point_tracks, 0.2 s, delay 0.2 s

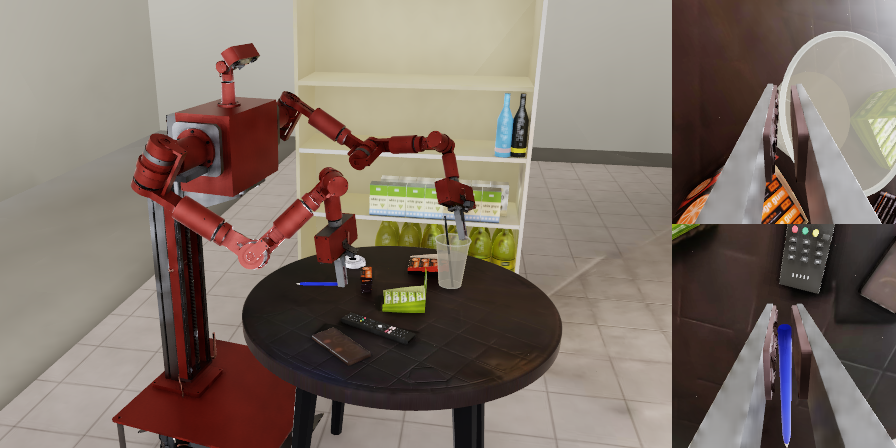R 18 157 1787, 12 92 37, -44 39 -81, 8. L 392 36 2009, 12 95 -28, -65 -14 -75, 7. Camera 871, 0 -94 -34
0: (337.3, 241.3, 1.742)
1: (344.6, 278.7, 1.799)
2: (340.2, 283.4, 1.776)
10: (456.3, 199.0, 2.042)
11: (460.7, 235.1, 1.999)
12: (465.1, 236.1, 2.019)

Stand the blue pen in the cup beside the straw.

0: (343.1, 210.6, 1.749)
1: (364.5, 243.9, 1.801)
2: (363.1, 247.8, 1.784)
10: (456.3, 199.0, 2.042)
11: (460.9, 235.1, 2.000)
12: (464.9, 236.1, 2.018)
